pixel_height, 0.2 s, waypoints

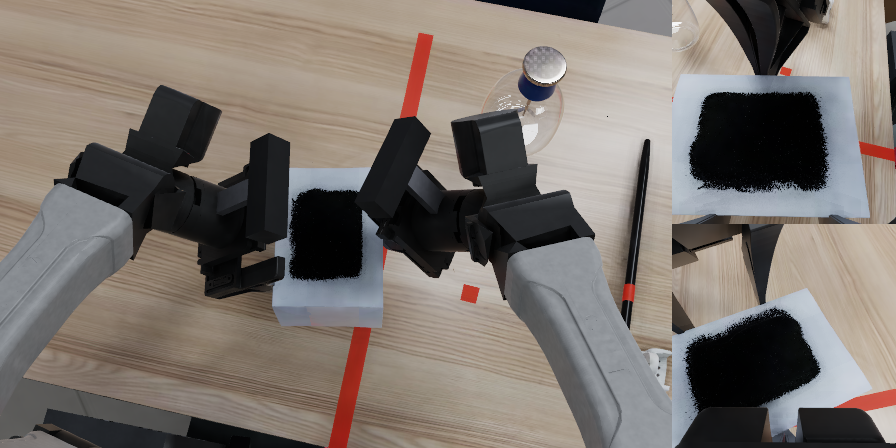R 60 804 226, -66 72 22, 41 10 91, 0. L -73 806 217, 71 70 -6, -1 -8 -100, 74. Camera 910, 0 96 30, 100 0 0

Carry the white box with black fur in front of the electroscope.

R418249126507502511500 L331229123515513491500
